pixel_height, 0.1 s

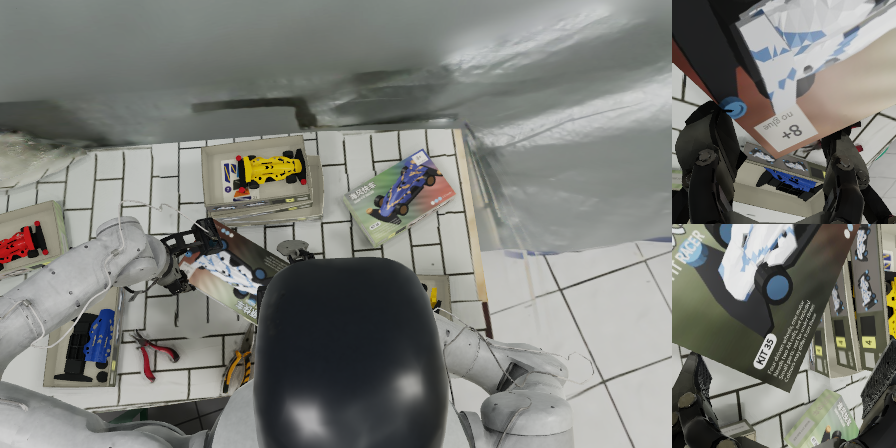R -115 1155 264, -65 62 44, 3 -56 83, 120. L -325 1182 267, 13 99 8, 42 1 -91, 64. Camera 1321, -1 95 30, 100 1 0

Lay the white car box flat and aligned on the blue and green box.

R312261171501503501500 L209280140499485497496
